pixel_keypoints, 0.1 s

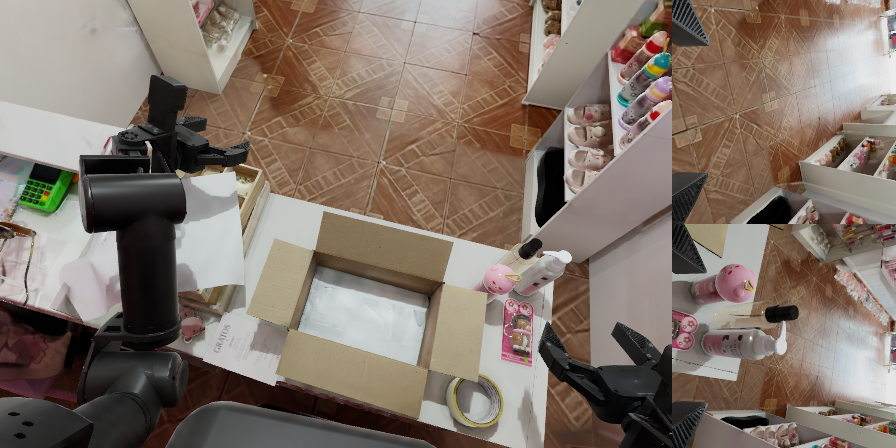R 382 155 632, 2 -48 87, 100 1 -2, 103. L -213 -184 808, 41 -38 83, 86 47 -21, 103. Camera 807, 0 -44 -90

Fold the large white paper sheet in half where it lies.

L353381492420387494373346495
